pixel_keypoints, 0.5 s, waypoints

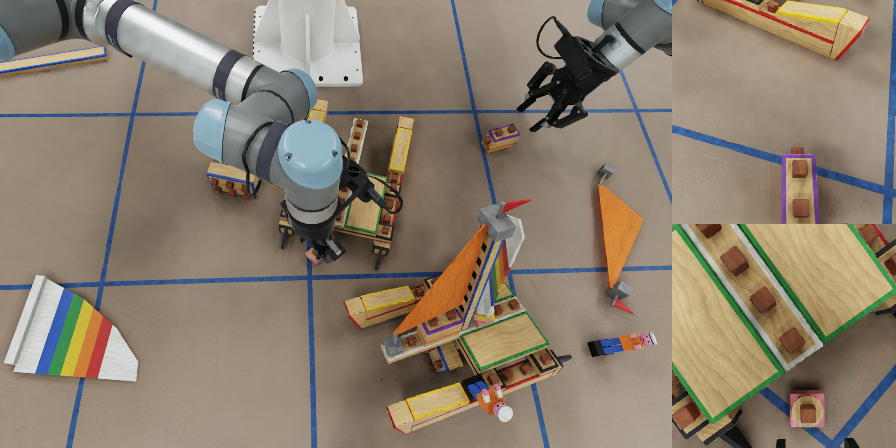R -43 40 794, -5 41 91, 67 69 -28, 43. L 413 -227 926, -52 49 70, -32 -87 37, 54. Camera 816, 5 -41 -91

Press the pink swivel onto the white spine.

R481507580470526568491560570 L742282500682322501700364499
